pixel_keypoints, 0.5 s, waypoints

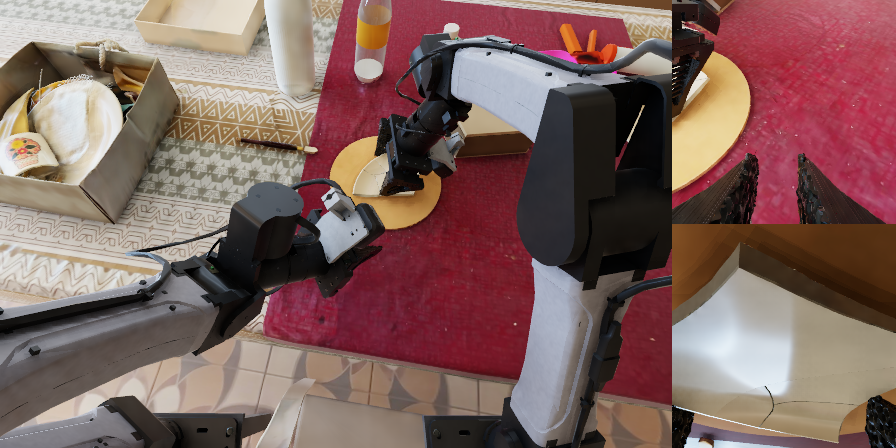R 87 -96 637, -39 41 82, 5 90 -43, 85. L 49 29 504, 81 -11 57, 41 81 -42, 22. Camera 551, 1 -46 -89

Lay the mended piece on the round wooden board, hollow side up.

R586368515545398510551463515 L461551500539547502528515498
